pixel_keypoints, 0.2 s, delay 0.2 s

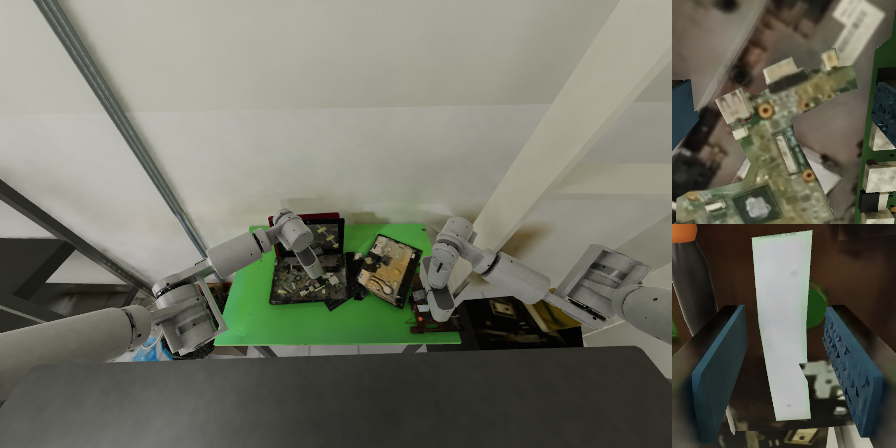R 310 270 754, 20 64 74, -4 -75 66, 34. L -81 171 840, 17 58 79, 53 63 -57, 80. Base. Camera 772, -1 -66 -75

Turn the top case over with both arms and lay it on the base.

R598599497596632502592612493 L468544492484582497472555490 B500500500
